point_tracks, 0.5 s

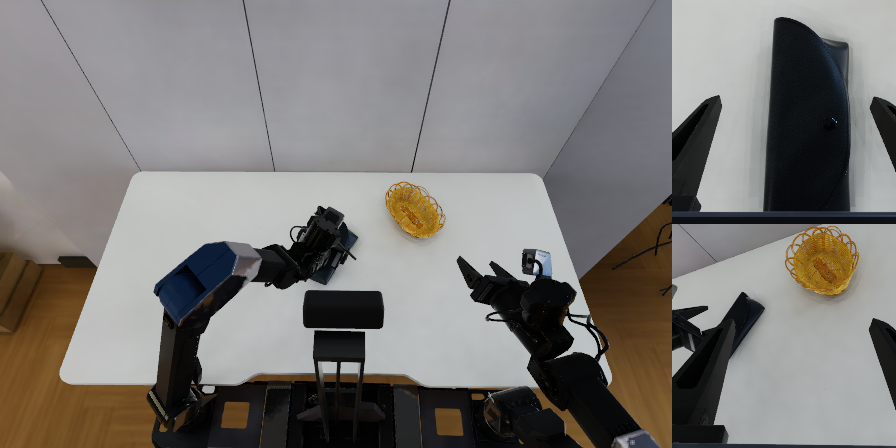R 270 77 779, -27 -58 77, 88 17 44, 84. L -16 39 998, 28 -24 93, 87 48 -14, 96. Camera 916, 0 -56 -83
0: (518.1, 311.7, 0.686)
1: (458.2, 261.2, 0.756)
2: (498.6, 268.0, 0.802)
10: (312.6, 255.3, 0.886)
11: (350.0, 251.8, 0.990)
12: (308.7, 228.5, 1.006)

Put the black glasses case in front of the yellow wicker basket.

0: (518.1, 311.7, 0.686)
1: (458.3, 261.2, 0.756)
2: (498.6, 268.0, 0.802)
10: (315.0, 264.5, 0.918)
11: (350.7, 260.1, 1.021)
12: (312.8, 237.9, 1.038)
